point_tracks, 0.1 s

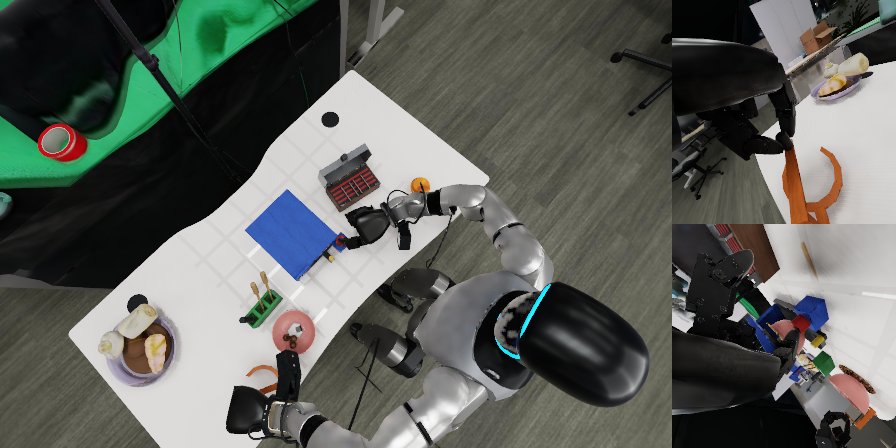R 49 9 917, -49 -10 87, -60 76 -25, 95, tips -12 30 127, -8 141 125, -44 51 62. L -192 410 755, -7 39 92, 91 40 -9, 14, tips -14 -77 124, -12 -100 123, -52 -48 59. Camera 950, 0 -24 -97
0: (378.2, 232.4, 0.813)
1: (364.5, 212.2, 0.931)
2: (341.0, 242.5, 0.902)
3: (-0.012, 0.030, 0.127)
4: (-0.008, 0.141, 0.125)
5: (-0.044, 0.051, 0.062)
10: (245.9, 403.6, 0.645)
11: (261.7, 400.1, 0.754)
12: (248.8, 393.6, 0.757)
13: (-0.014, -0.077, 0.124)
14: (-0.012, -0.100, 0.123)
15: (-0.052, -0.048, 0.059)

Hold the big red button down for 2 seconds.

0: (379.6, 235.1, 0.785)
1: (359.1, 218.7, 0.896)
2: (344.0, 240.2, 0.876)
3: (-0.011, 0.035, 0.128)
4: (-0.007, 0.137, 0.126)
10: (245.9, 403.6, 0.645)
11: (259.0, 398.7, 0.755)
12: (251.5, 395.0, 0.756)
13: (-0.014, -0.076, 0.124)
